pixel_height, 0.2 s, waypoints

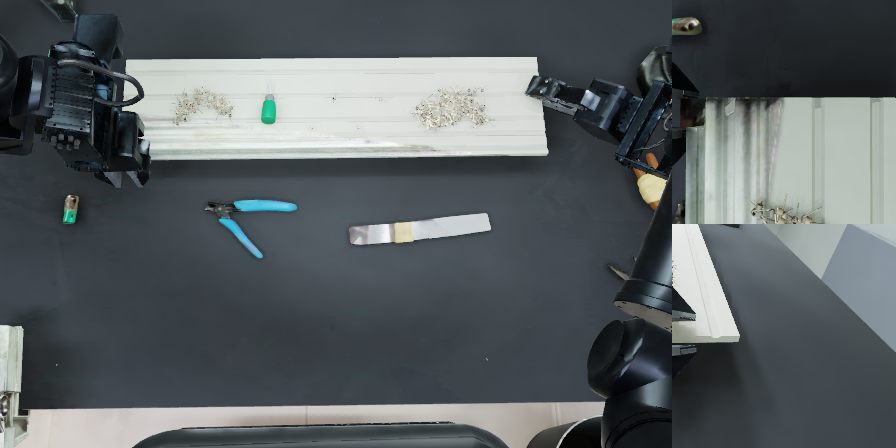R 294 789 425, -62 54 58, 66 75 1, 19. L -242 801 308, 0 100 -1, 100 0 2, 22. Camera 863, 3 96 29, 100 -3 0

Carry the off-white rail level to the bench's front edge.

R542097074500500501481 L128179063500500499478
